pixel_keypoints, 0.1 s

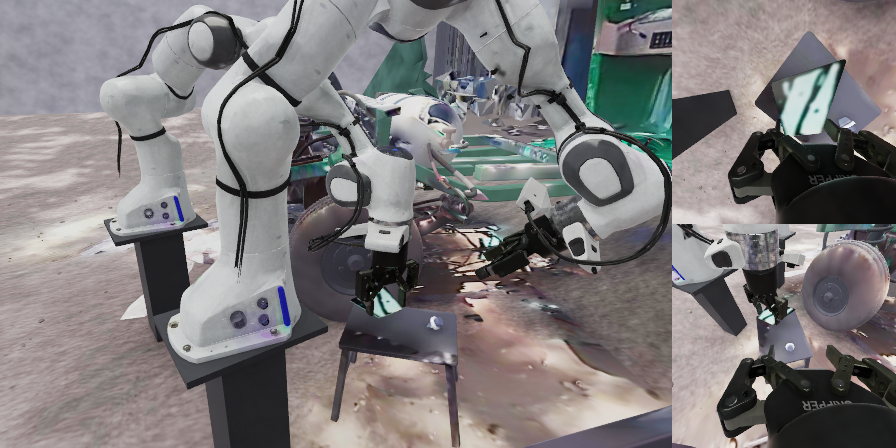R 298 86 852, -68 46 57, 47 -31 82, 88. L 108 183 899, -1 94 35, 90 -14 42, 77. Camera 761, 0 -93 -35

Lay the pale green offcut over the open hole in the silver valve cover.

R699524500639580497648547503 L544509515551578510532589520
